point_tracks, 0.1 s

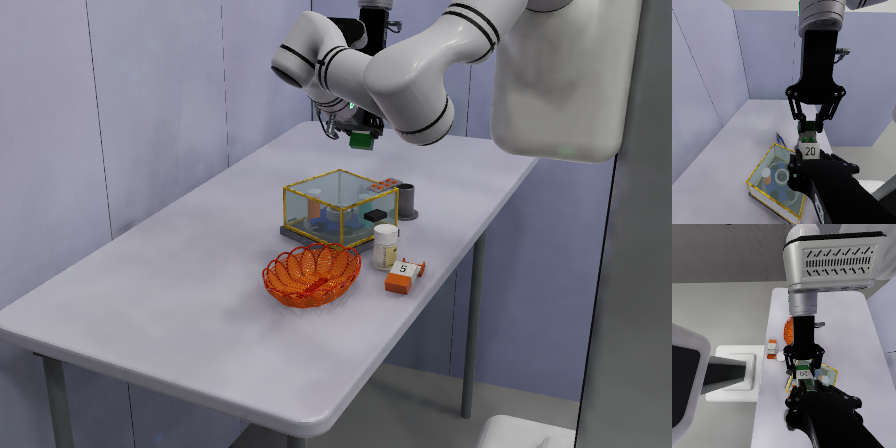R 49 -211 1336, -10 99 13, -94 -13 31, 22. L 44 -152 1338, 27 19 94, 95 13 -29, 36. Camera 592, 1 -92 -39
0: (373.7, 19.4, 1.320)
1: (378.7, 95.6, 1.330)
2: (353.9, 93.4, 1.343)
10: (343.7, 106.7, 1.224)
11: (379.2, 132.6, 1.329)
12: (346.4, 129.2, 1.346)

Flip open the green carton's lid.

0: (371.1, 20.8, 1.305)
1: (383.7, 98.5, 1.322)
2: (347.3, 95.2, 1.341)
10: (343.6, 106.7, 1.224)
11: (377.4, 132.4, 1.330)
12: (348.2, 129.4, 1.345)
